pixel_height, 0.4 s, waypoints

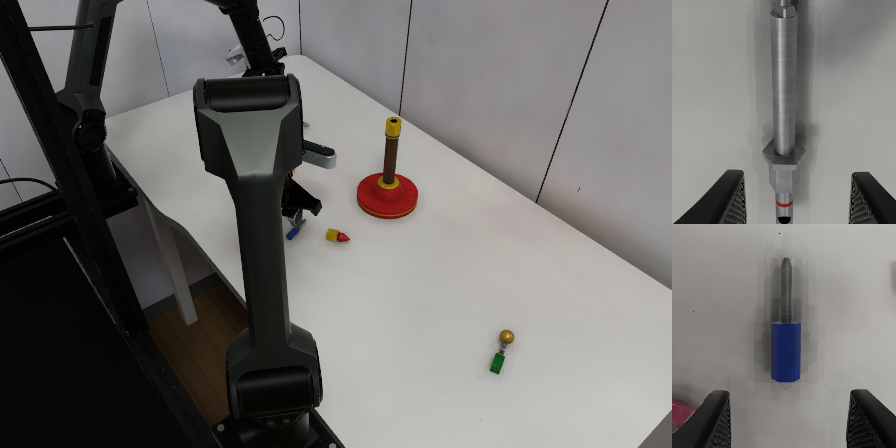R -86 639 689, 14 96 22, 86 -1 -51, 40. L -140 640 1094, 28 95 -12, 46 -3 89, 36. Camera 702, 0 69 72, 100 0 0

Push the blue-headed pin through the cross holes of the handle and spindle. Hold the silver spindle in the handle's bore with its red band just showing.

R286216063500500500501 L273096064498500500499
